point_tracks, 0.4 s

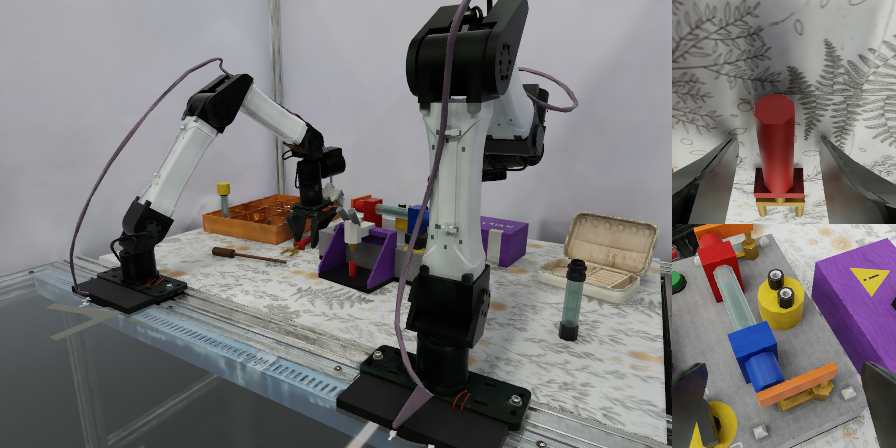R 227 -95 895, -44 -5 90, 89 -11 43, 92. L -73 42 1150, 7 93 37, 84 14 -52, 50. Camera 350, -1 -97 -26
0: (497.6, 172.6, 0.788)
1: (428.4, 177.5, 0.871)
2: (473.0, 173.9, 0.919)
10: (302.6, 195.3, 1.106)
11: (318.5, 242.7, 1.132)
12: (296.1, 238.3, 1.168)

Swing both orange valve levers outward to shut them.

0: (497.7, 172.6, 0.788)
1: (428.5, 177.5, 0.871)
2: (473.1, 173.9, 0.919)
10: (305.6, 193.5, 1.111)
11: (324.4, 239.3, 1.141)
12: (301.3, 235.3, 1.179)
